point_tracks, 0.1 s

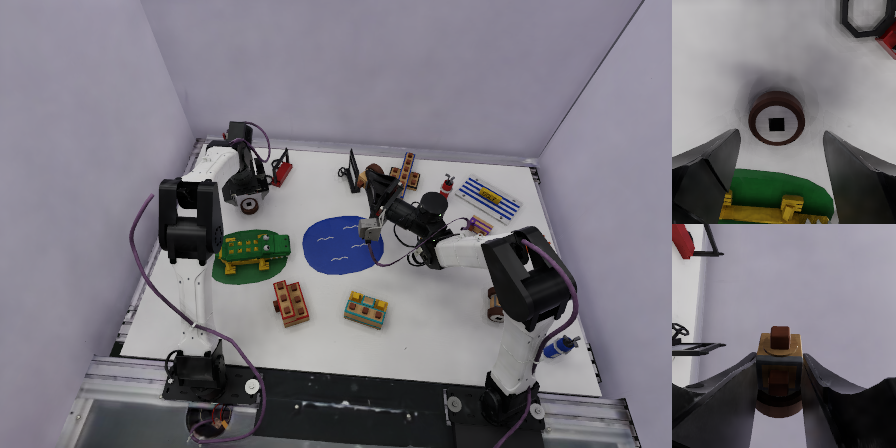R 78 -105 885, -82 -50 27, 5 -54 -84, 31. L -255 -77 1050, -13 21 97, 96 -23 17, 73. Camera 882, 3 -56 -83
0: (411.2, 205.0, 0.852)
1: (366.7, 187.6, 0.906)
2: (369.4, 174.2, 0.863)
10: (242.9, 184.6, 0.934)
11: (264.0, 194.1, 1.058)
12: (231.8, 201.0, 1.042)

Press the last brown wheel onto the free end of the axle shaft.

0: (411.2, 205.0, 0.852)
1: (367.5, 183.7, 0.893)
2: (368.6, 178.4, 0.876)
10: (244.0, 189.4, 0.950)
11: (264.0, 198.7, 1.075)
12: (232.1, 206.1, 1.056)
